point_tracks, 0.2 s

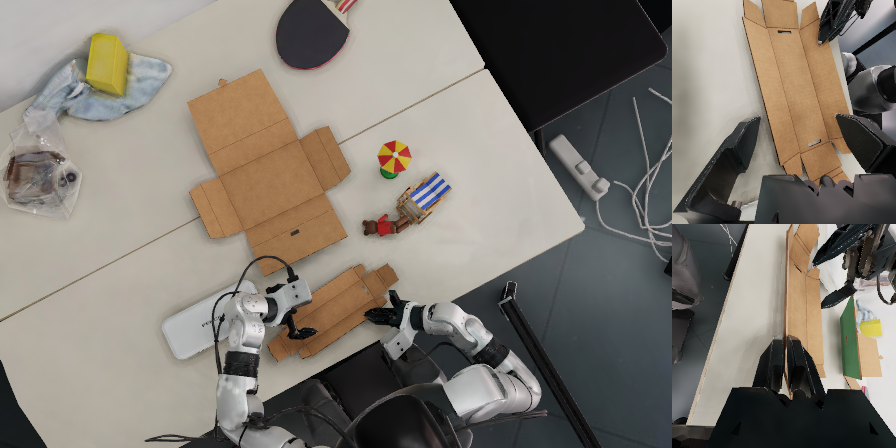R 68 188 1318, -83 4 55, -41 -72 -56, 4. L -59 180 1311, 66 15 73, 32 83 -46, 83. Camera 1354, 0 -14 -99
0: (422.6, 318.0, 1.252)
1: (371.6, 319.5, 1.325)
2: (367.2, 312.0, 1.311)
10: (263.1, 309.5, 1.223)
11: (314.8, 335.2, 1.288)
12: (299.5, 290.4, 1.334)

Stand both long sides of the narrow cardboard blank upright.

0: (421.7, 314.9, 1.246)
1: (371.3, 316.7, 1.321)
2: (367.4, 310.3, 1.310)
10: (263.4, 310.3, 1.225)
11: (315.2, 336.2, 1.289)
12: (300.1, 291.5, 1.337)
